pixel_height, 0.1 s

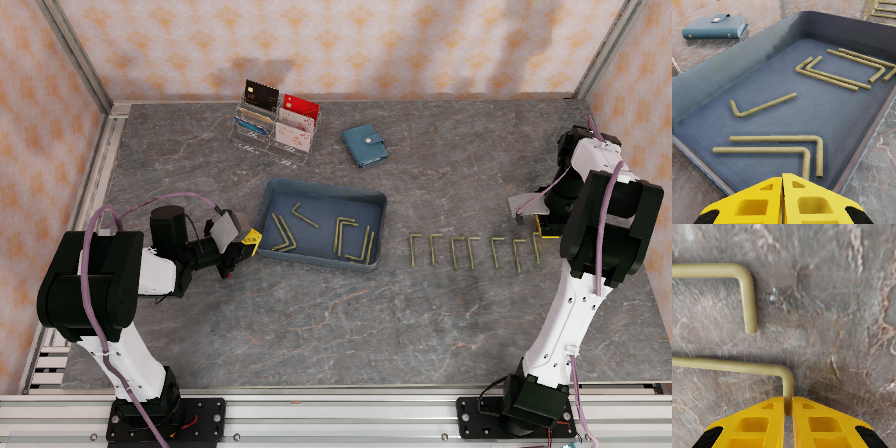R 439 937 524, 1 99 -13, 1 13 99, 4. L -164 897 484, 80 36 48, 49 6 -87, 0. Camera 952, 0 87 50, 100 0 0

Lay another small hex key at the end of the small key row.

R544238002493499502496 L254246037490497502500
